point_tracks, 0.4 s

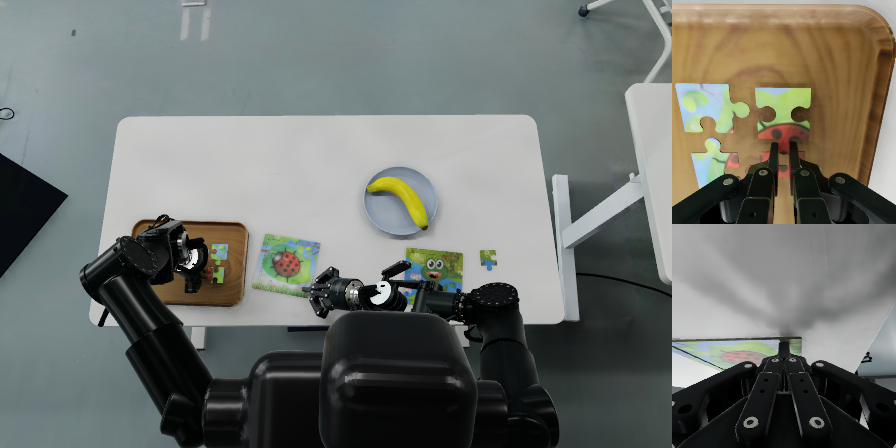R -72 167 1294, -71 3 71, -27 91 -31, 0. L -341 126 1298, 0 32 95, -2 95 -32, 11. Camera 1296, 0 -32 -95
0: (341.5, 293.7, 1.209)
1: (308.7, 286.6, 1.297)
2: (306.4, 294.1, 1.290)
10: (188.7, 261.9, 1.185)
11: (200.7, 279.8, 1.293)
12: (202.0, 267.8, 1.303)

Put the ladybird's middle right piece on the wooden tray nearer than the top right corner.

0: (343.5, 294.4, 1.213)
1: (311.5, 287.7, 1.303)
2: (309.2, 295.2, 1.297)
10: (189.4, 262.0, 1.187)
11: (201.7, 277.6, 1.298)
12: (202.5, 269.9, 1.304)
